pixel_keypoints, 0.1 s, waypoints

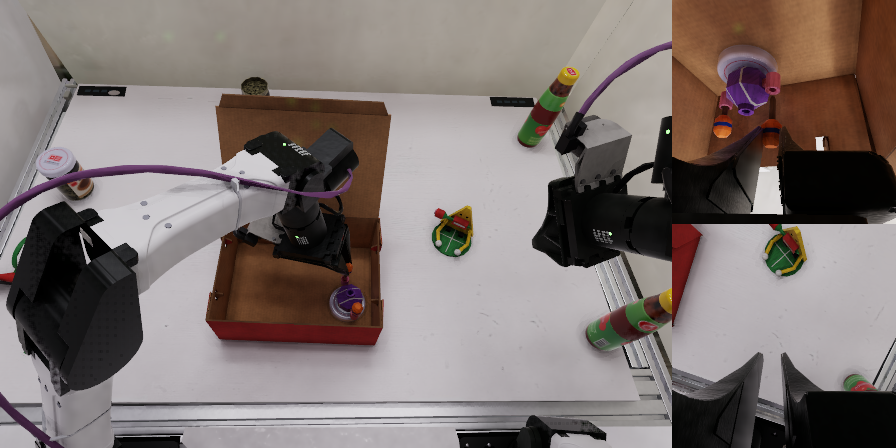R 271 16 537, -27 -14 95, 93 -29 22, 16. L 7 66 670, 17 54 82, 28 -83 49, 16. Camera 702, 4 -51 -86

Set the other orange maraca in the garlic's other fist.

R793548500697524502717514500 L489504511506556503502572515
